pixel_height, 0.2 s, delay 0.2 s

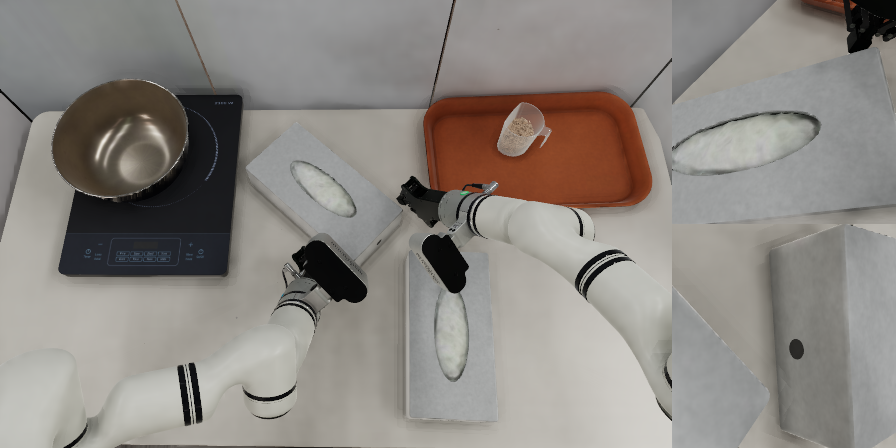R 92 805 365, -44 76 48, -55 -64 53, 0. L -43 810 261, 13 76 64, 66 41 -63, 0. Camera 858, -3 93 37, 100 3 0

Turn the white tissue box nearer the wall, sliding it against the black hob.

R396207050500500500500 L333254051500501500500
